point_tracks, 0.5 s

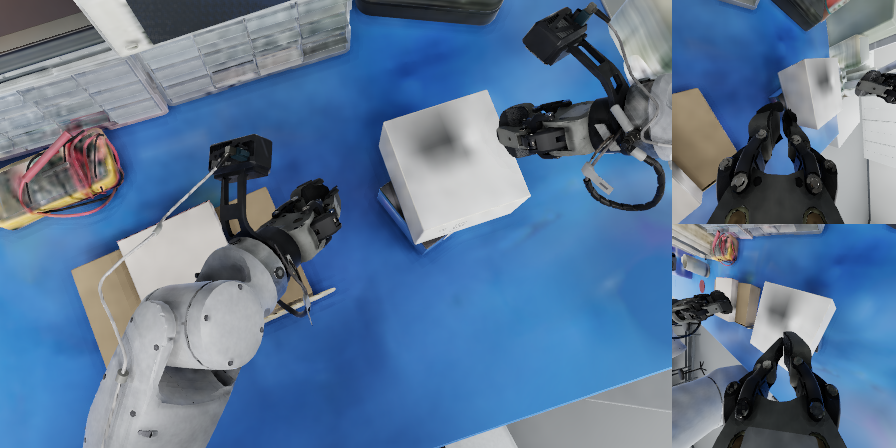R 193 -103 731, -70 -2 72, 65 -44 62, 0. L -6 -29 748, 48 -50 72, 79 -12 -60, 0. Camera 887, 0 -21 -98
0: (608.0, 125.2, 0.644)
1: (499.2, 137.7, 0.724)
2: (507.6, 131.5, 0.737)
10: (274.9, 253.0, 0.661)
11: (337.7, 198.0, 0.742)
12: (324.4, 200.3, 0.754)

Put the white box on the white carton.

0: (642.2, 121.5, 0.655)
1: (531.5, 127.2, 0.735)
2: (539.8, 121.0, 0.747)
10: (305.3, 237.5, 0.662)
11: (368.0, 186.8, 0.742)
12: (354.0, 187.9, 0.754)
